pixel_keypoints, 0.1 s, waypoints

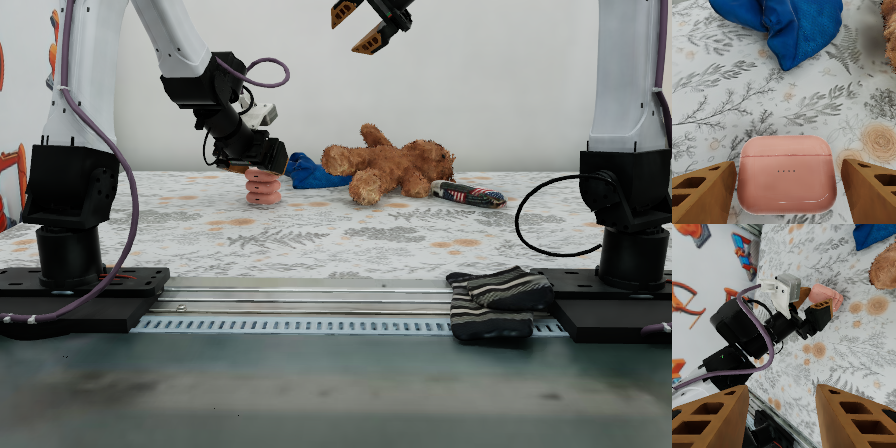R 18 -294 922, -71 49 51, 67 67 31, 39. L -139 -101 1095, 32 45 83, 91 9 -40, 63. Camera 263, 0 -96 -27

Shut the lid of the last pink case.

R571142500498194499525240501 L394368499447424498402420502
